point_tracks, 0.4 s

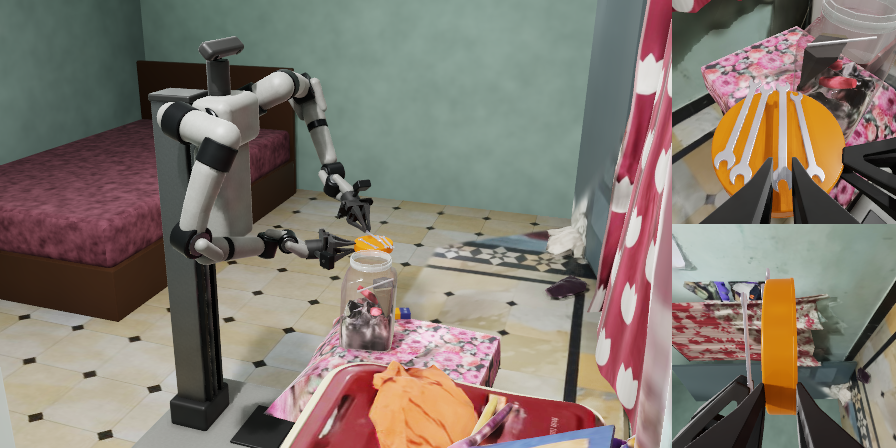R 45 65 2038, 98 -6 20, -1 94 34, 19. L 89 12 2071, 37 71 -60, -90 11 -42, 12. Camera 950, 0 -94 -34
0: (310.8, 249.4, 2.015)
1: (351.8, 240.3, 2.032)
2: (351.6, 252.9, 2.045)
10: (350.7, 199.9, 2.143)
11: (361.5, 228.7, 2.064)
12: (371.0, 227.5, 2.077)

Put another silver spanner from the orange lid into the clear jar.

0: (310.5, 250.5, 2.016)
1: (351.6, 243.9, 2.035)
2: (351.4, 252.1, 2.044)
10: (351.7, 196.1, 2.140)
11: (364.1, 224.7, 2.064)
12: (370.2, 224.0, 2.072)
